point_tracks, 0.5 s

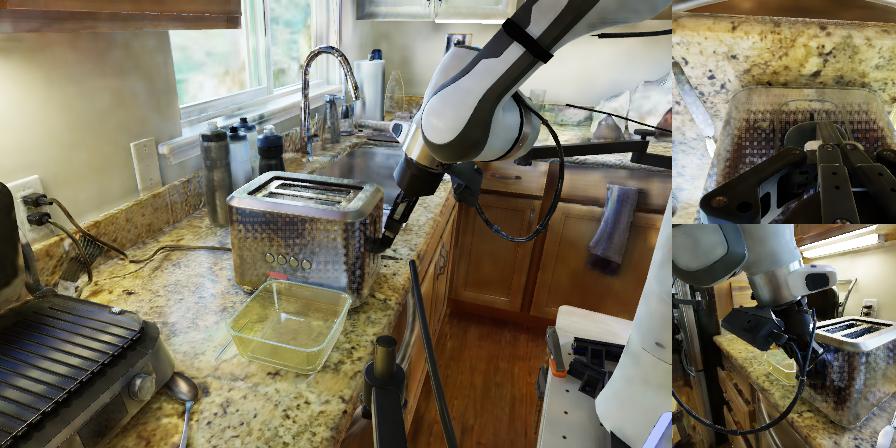R 93 28 819, -32 81 50, -35 39 -85, 0. Camera 482, 0 -91 -41
0: (414.6, 183.0, 0.759)
1: (388.9, 237.4, 0.827)
2: (386.1, 242.0, 0.810)

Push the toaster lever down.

0: (411.3, 190.3, 0.771)
1: (385.9, 243.3, 0.839)
2: (383.2, 248.1, 0.821)
